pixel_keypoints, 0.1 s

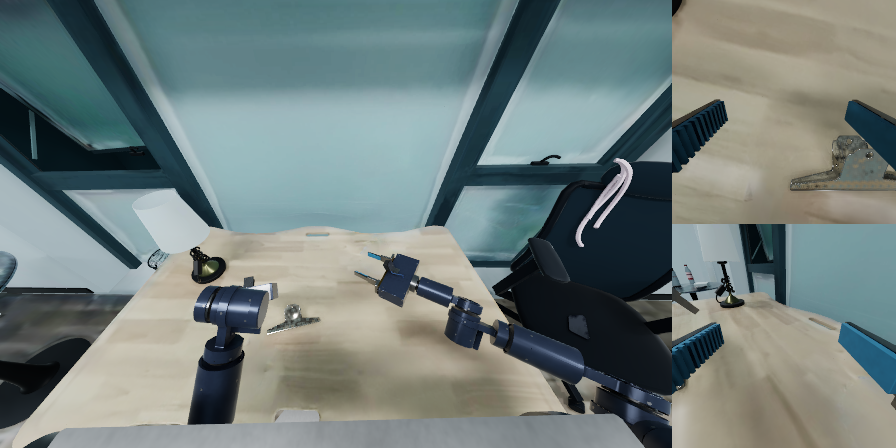R 101 140 656, -82 -25 52, 56 -55 62, 91. L -261 237 634, -10 30 95, 98 -16 15, 92. Base. Camera 695, -2 -75 -66

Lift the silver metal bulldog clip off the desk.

R563580500520579495537543505 L425608473451607469419618468 B500500500
